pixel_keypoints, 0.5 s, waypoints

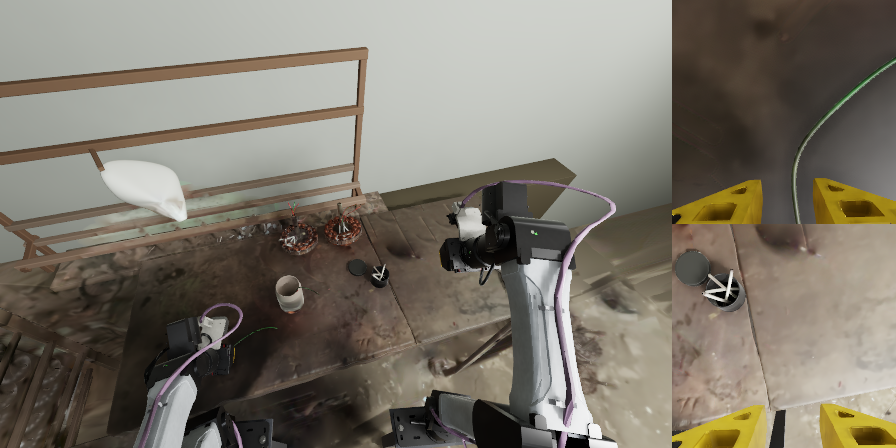R 263 75 606, -4 22 97, 100 -6 5, 23. L -308 352 736, -2 29 96, 100 -3 3, 23. Camera 817, 0 -65 -76

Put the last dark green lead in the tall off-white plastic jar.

R648540500608551500627550500 L371715530400698526381699526
